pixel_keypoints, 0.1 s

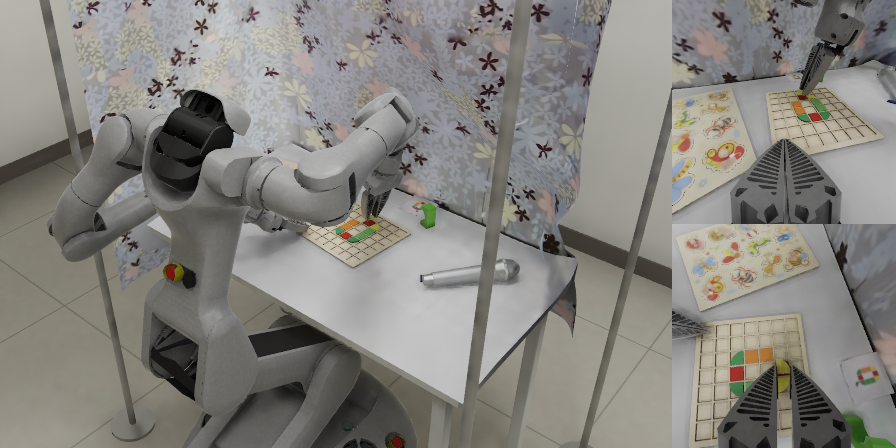R 95 -27 2160, -16 68 72, 80 -34 50, 22. L -86 9 2139, 67 26 69, 53 48 -70, 0. Camera 1234, 0 -83 -56

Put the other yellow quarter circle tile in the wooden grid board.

R541437504527488504537481503 L436488500470509500466503500
